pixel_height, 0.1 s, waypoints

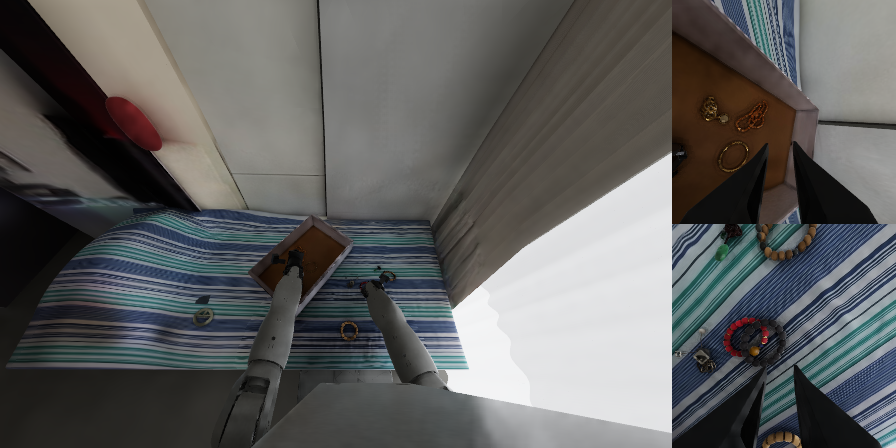R 187 994 294, 15 97 21, 77 2 -64, 31. L -198 882 466, -15 58 80, 24 -76 60, 29. Base. Camera 1052, 0 81 59, 100 0 0

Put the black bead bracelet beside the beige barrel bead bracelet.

R374293059500502498501 L296254169499501500501
